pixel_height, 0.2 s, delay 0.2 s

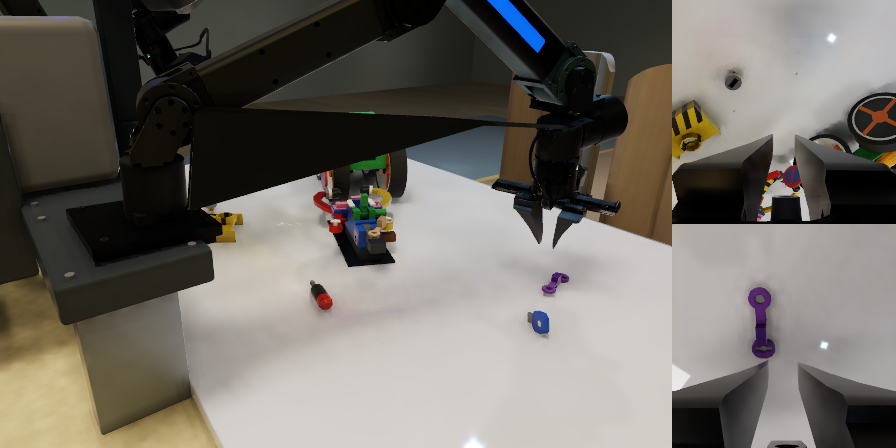R 323 304 690, 14 97 20, -77 -2 63, 20. L -306 159 1044, 34 91 26, 34 -37 87, 18. Camera 383, 0 37 93, 100 0 0

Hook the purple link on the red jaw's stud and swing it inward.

R559251064502501497501 L190108224500500500499
